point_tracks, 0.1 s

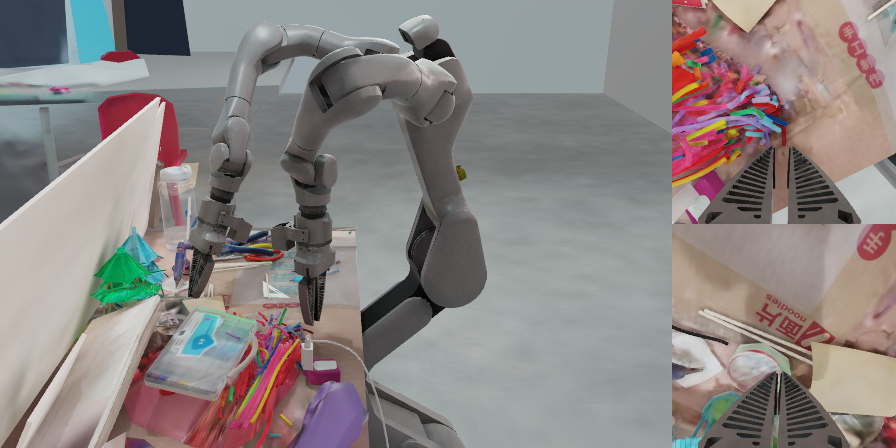R -341 168 1907, -29 95 15, 53 29 -80, 3. L -52 203 1732, -1 94 35, 47 -30 83, 18. Base. Camera 845, 0 -94 -34
0: (207.4, 247.1, 1.889)
1: (192.2, 292.3, 1.916)
2: (196.0, 295.8, 1.898)
10: (312.3, 266.3, 1.690)
11: (316.6, 313.4, 1.748)
12: (308.0, 320.3, 1.716)
base: (0.000, 0.000, 0.000)

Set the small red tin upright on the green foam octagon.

0: (209.6, 245.4, 1.890)
1: (193.6, 289.8, 1.922)
2: (199.7, 295.2, 1.893)
10: (313.1, 267.7, 1.693)
11: (317.9, 314.6, 1.750)
12: (309.0, 321.9, 1.718)
